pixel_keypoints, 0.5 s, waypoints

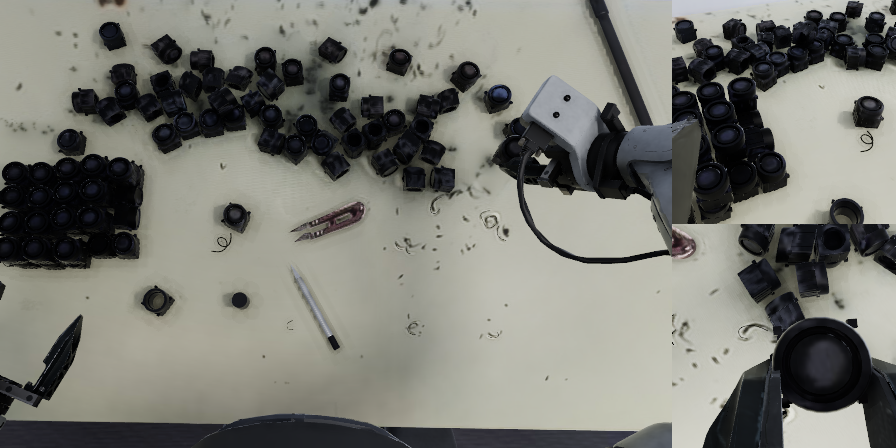R 195 -74 617, -51 -13 85, 57 -80 22, 27. L -285 81 541, 35 -81 47, 93 35 -9, 80. Camera 731, 0 -24 -97

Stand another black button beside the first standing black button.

R611450630533472608549431608 L128813500
